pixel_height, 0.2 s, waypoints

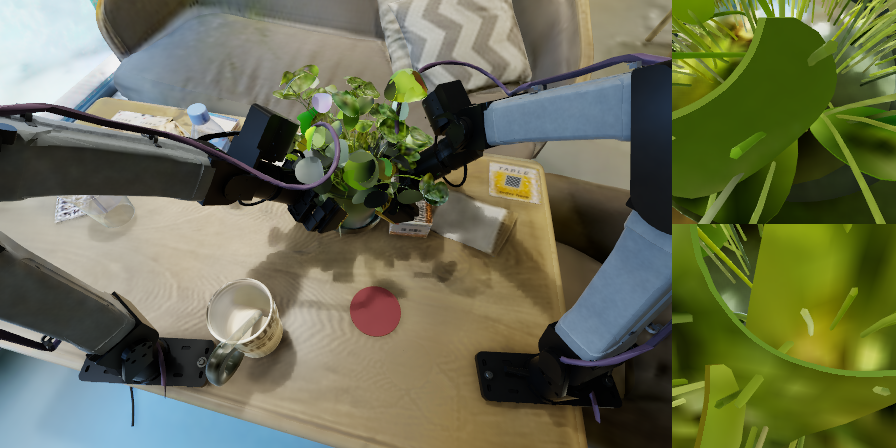R 84 491 393, -70 71 3, 7 3 100, 94. L -24 477 372, 61 71 35, 53 -4 -85, 94. Camera 555, -1 84 54, 100 1 0

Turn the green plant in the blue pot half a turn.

R367185097506543512500 L331184095506547494500
